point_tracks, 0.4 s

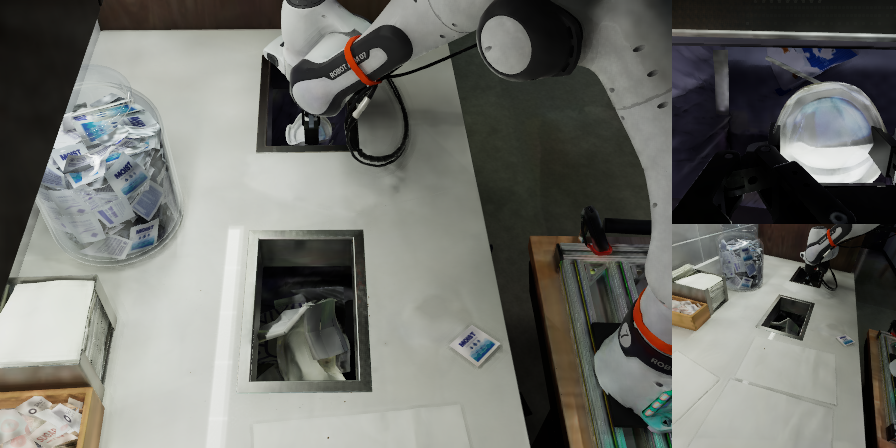R -49 -186 1407, -1 51 86, 4 86 -51, 66. Camera 901, 0 -64 -77
0: (310.1, 90.6, 1.304)
1: (311.0, 114.1, 1.429)
2: (312.1, 148.2, 1.386)

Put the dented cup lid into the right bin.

0: (306.6, 94.1, 1.320)
1: (308.6, 123.9, 1.435)
2: (308.5, 142.4, 1.412)
